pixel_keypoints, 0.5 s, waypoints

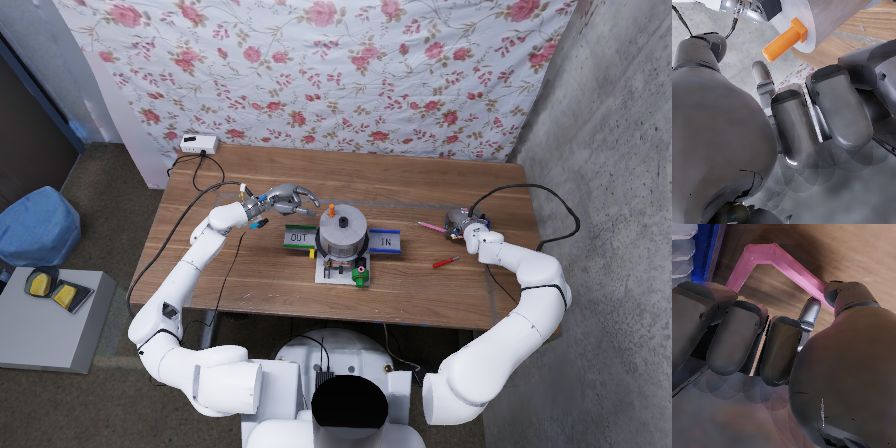R 409 24 1440, -3 52 86, -35 80 -49, 8, tips -52 -154 225, -52 -170 227, -21 -142 134, -1 -145 130, 17 -145 120. L -64 -45 1179, 82 55 13, 29 -60 74, 28, tips -77 148 215, -76 186 216, -35 150 115, -15 151 116, 7 157 113. Camera 1264, 2 -51 -86

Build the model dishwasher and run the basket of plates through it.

R620476479611499479610505483m500500500r500500500 L447445500482471503476486497t500500500i500500500
